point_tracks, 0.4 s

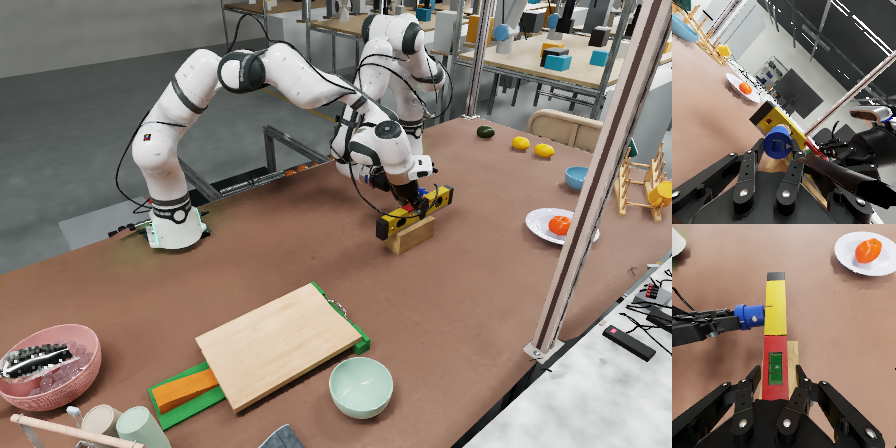R 251 -37 1420, 34 60 73, 65 41 -64, 59. L 278 -104 1521, 73 38 -57, -49 -29 -82, 48. Camera 857, -1 -84 -55
0: (406.2, 187.6, 1.333)
1: (405.4, 207.5, 1.446)
2: (424.3, 217.3, 1.395)
10: (389.3, 182.1, 1.590)
11: (413.8, 190.0, 1.493)
12: (420.6, 197.0, 1.549)

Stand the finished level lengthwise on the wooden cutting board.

0: (406.2, 187.6, 1.333)
1: (405.3, 207.5, 1.446)
2: (424.5, 217.4, 1.395)
10: (389.3, 181.4, 1.589)
11: (415.9, 191.2, 1.508)
12: (418.7, 194.0, 1.531)
